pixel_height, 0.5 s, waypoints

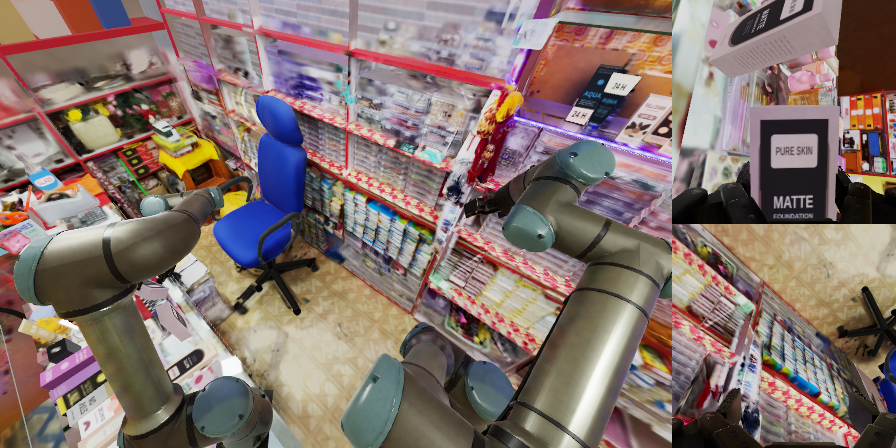R 406 512 521, -1 87 49, -100 1 -4, 87. L -628 807 461, -25 58 -77, -34 -80 -49, 63. Camera 925, 1 73 69, 100 -1 0

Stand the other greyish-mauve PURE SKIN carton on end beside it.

L153292121431567452499
